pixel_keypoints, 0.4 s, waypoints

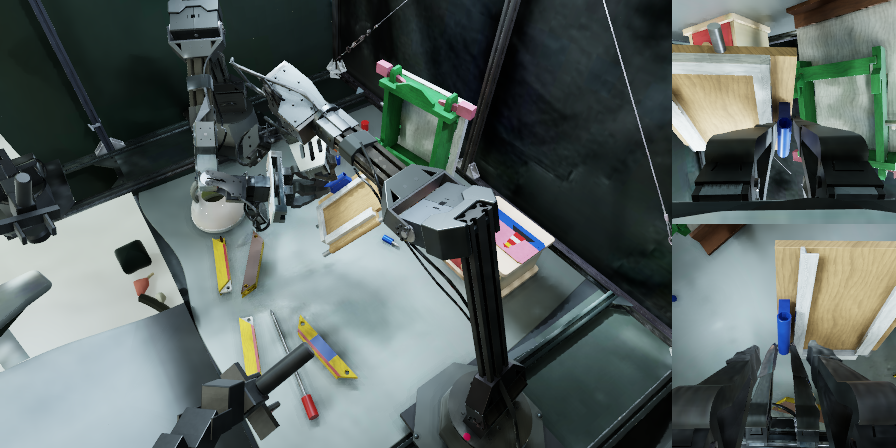R -12 -103 827, 28 48 83, 15 83 -53, 34. L -23 -72 871, 95 2 30, -15 -82 55, 11. Camera 794, -1 -65 -76

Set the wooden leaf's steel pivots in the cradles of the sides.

R488346491502395495507431491 L428441500487440497489452504
